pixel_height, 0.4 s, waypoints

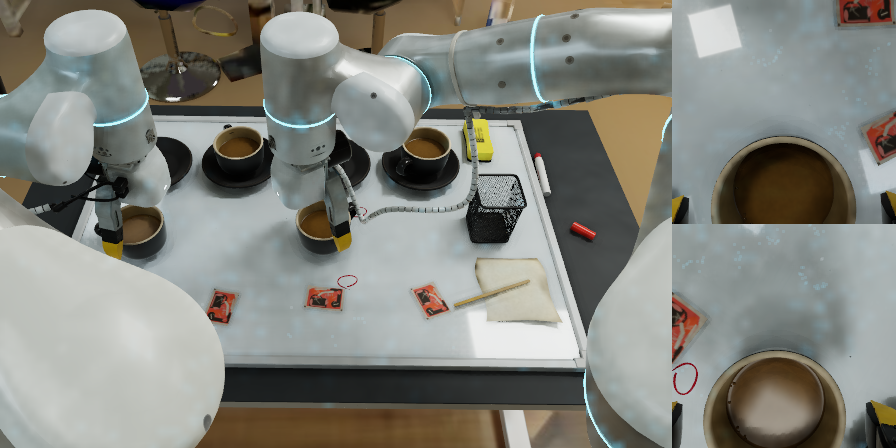R -15 773 645, -1 100 -1, -52 0 85, 120. L -343 772 632, -1 100 0, -29 0 -96, 120. Camera 831, 1 77 64, 100 -1 0

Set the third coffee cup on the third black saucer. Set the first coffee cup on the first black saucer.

R324224056501500499435 L137229058500500500436
